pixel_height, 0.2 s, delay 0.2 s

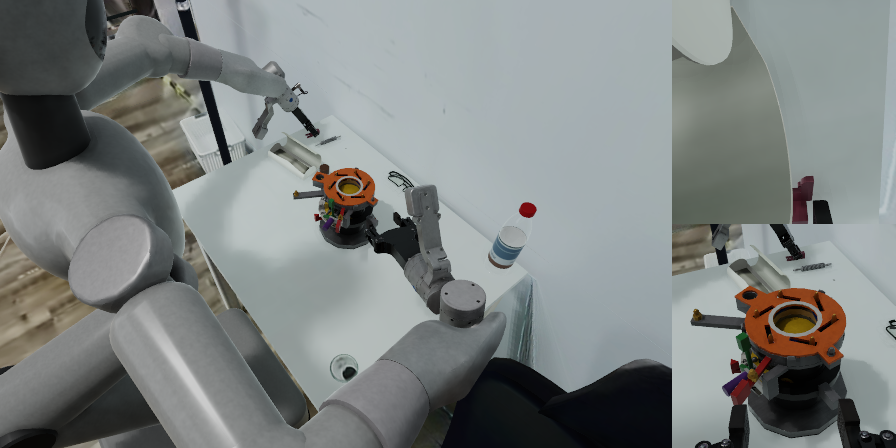R 94 607 488, -32 31 89, 94 0 34, 49. L -73 859 1083, 44 87 22, -45 0 89, 18. Camera 878, 0 78 63, 100 0 0

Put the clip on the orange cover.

R385224271500500500501 L313131015500500500499
